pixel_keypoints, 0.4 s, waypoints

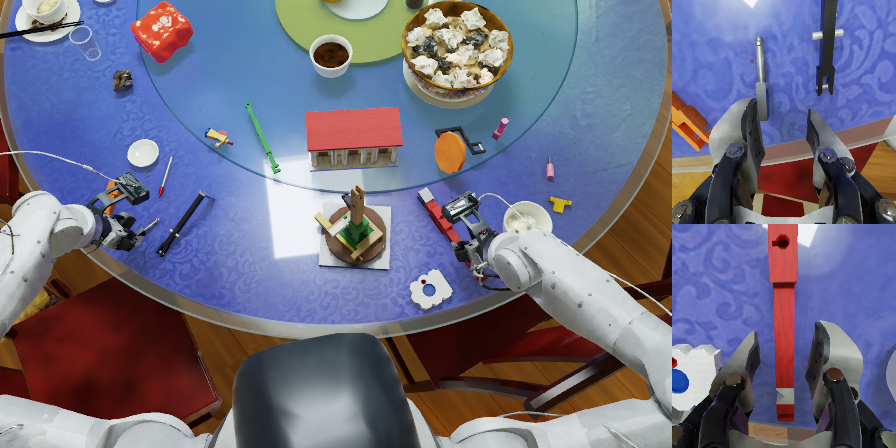R 275 39 1149, -24 -10 96, 87 -46 17, 38. L -432 22 1142, 26 9 96, 73 63 -26, 34. Camera 1139, -1 -36 -93

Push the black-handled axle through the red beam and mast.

R655540500614537500638517501 L249514515297533512280507514
